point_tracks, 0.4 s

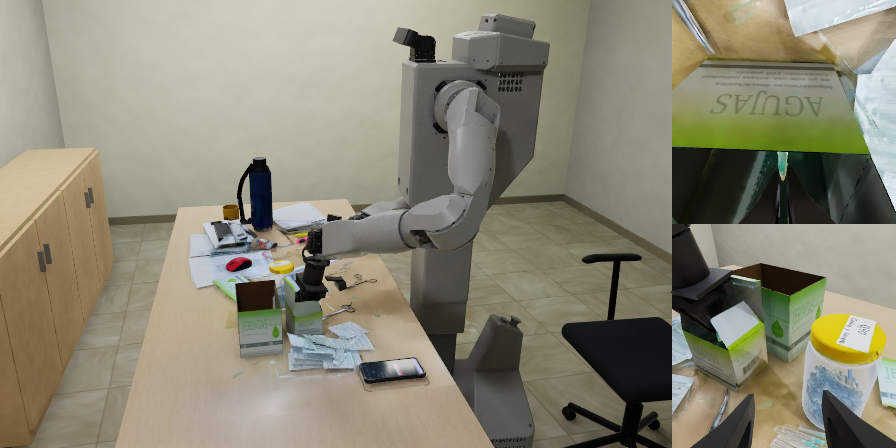R -50 99 1910, -62 43 -66, -78 -21 59, 42. L -88 246 1715, -21 93 31, 35 37 -86, 5. Camera 904, 0 -94 -34
0: (343.2, 238.3, 1.990)
1: (327.9, 257.2, 1.892)
2: (313.2, 252.6, 1.929)
10: (313.9, 271.9, 1.677)
11: (306.7, 311.7, 1.704)
12: (304.1, 307.4, 1.725)

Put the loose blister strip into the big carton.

0: (343.3, 238.3, 1.990)
1: (328.0, 257.2, 1.892)
2: (313.2, 252.6, 1.929)
10: (313.6, 273.2, 1.679)
11: (307.4, 314.1, 1.700)
12: (303.2, 307.3, 1.734)
